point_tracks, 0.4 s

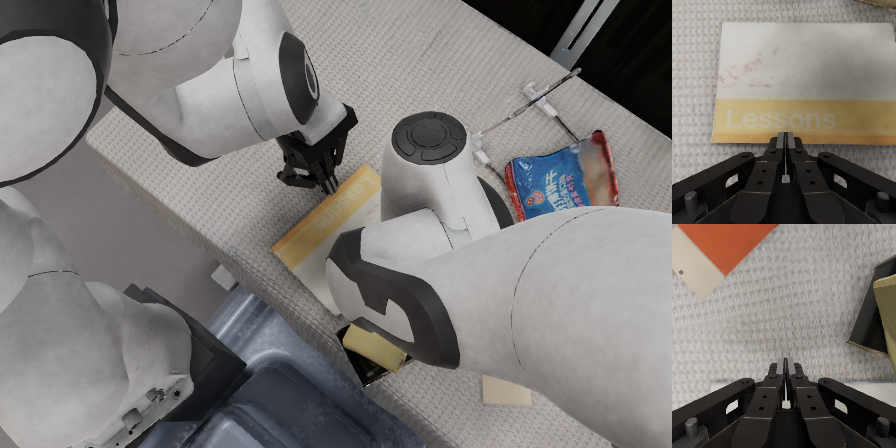R 109 56 807, 7 42 91, -71 66 -25, 2. L -13 -63 852, 30 58 76, -71 67 -23, 1. Camera 828, 0 -33 -94
0: (415.3, 228.6, 0.698)
1: (415.4, 257.4, 0.810)
2: (405.4, 267.3, 0.804)
10: (300.5, 128.2, 0.761)
11: (322.7, 187.8, 0.850)
12: (332.5, 178.8, 0.854)

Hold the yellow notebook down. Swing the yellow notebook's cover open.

0: (413.5, 228.5, 0.703)
1: (414.1, 257.0, 0.814)
2: (404.8, 266.2, 0.809)
10: (301.4, 129.5, 0.765)
11: (323.6, 189.0, 0.853)
12: (332.8, 180.6, 0.858)
